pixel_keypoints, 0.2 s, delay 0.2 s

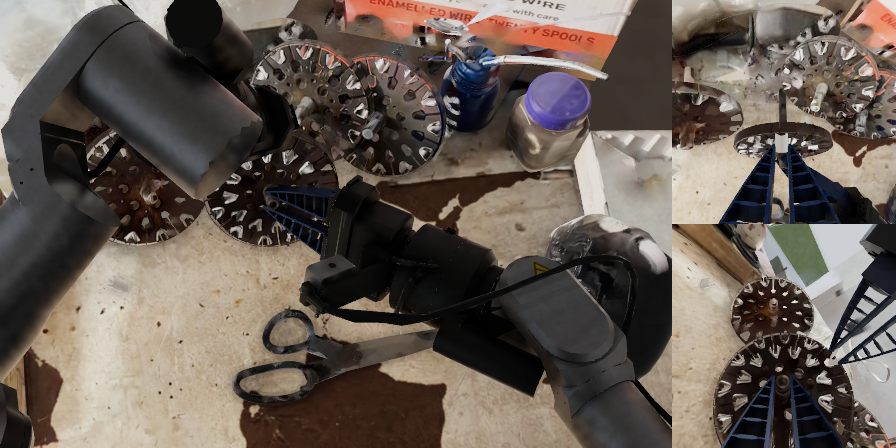R -60 -23 827, -85 -37 36, 13 -83 -54, 14. L -85 -72 781, 8 0 100, 95 -31 -8, 11. Camera 825, 0 -39 -92

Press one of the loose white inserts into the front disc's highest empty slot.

R544533500440483498443450502 L379342514423377511399390510
